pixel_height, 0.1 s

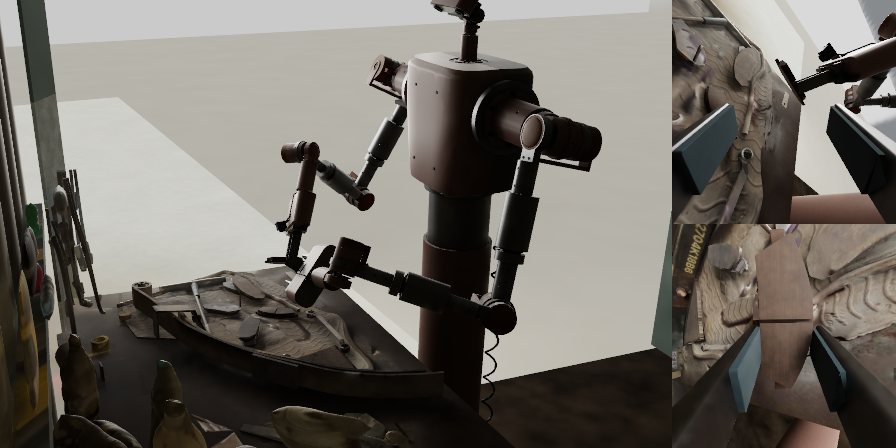R -114 770 1869, -17 81 -57, -25 52 82, 33. L -86 729 1682, -31 31 90, 54 -72 44, 61. Camera 880, 0 34 94, 100 0 0

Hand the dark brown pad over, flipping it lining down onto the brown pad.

R291250133468502497487 L292263168521488489501
